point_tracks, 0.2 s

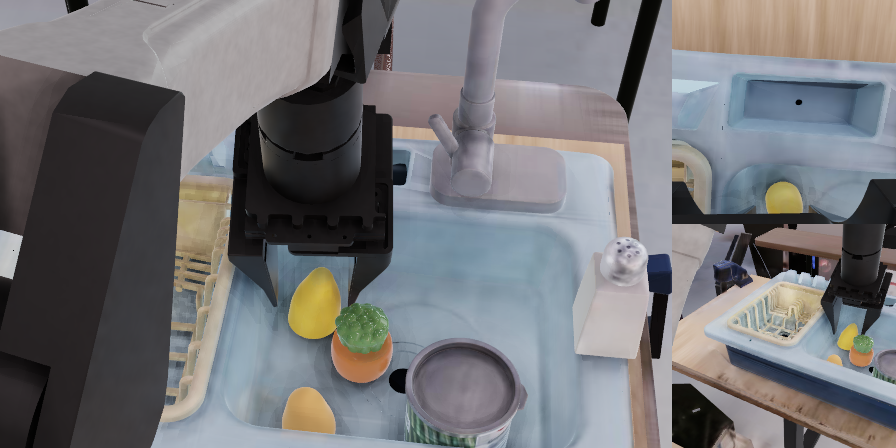R -15 43 689, 0 45 89, 100 2 -1, 45. Camera 603, 0 -66 -75
0: (307.9, 203.4, 0.582)
1: (261.6, 290.7, 0.690)
2: (363.7, 293.0, 0.689)

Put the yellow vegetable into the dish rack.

0: (307.3, 218.2, 0.593)
1: (261.1, 302.1, 0.700)
2: (362.9, 304.4, 0.699)
